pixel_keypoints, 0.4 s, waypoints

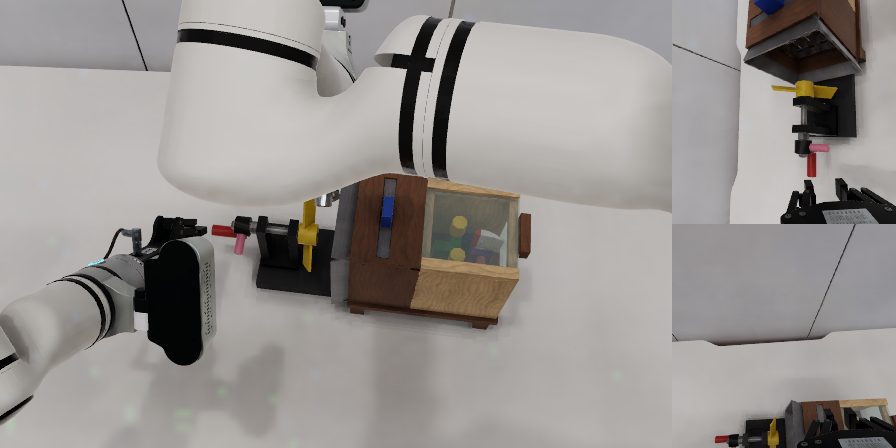R 28 -79 603, 22 -4 98, 98 6 -21, 16. L -150 24 758, 25 -22 94, -2 97 23, 28. Camera 776, 0 -46 -89

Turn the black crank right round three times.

R536329470544354476592352470 L314579519369563517370494514
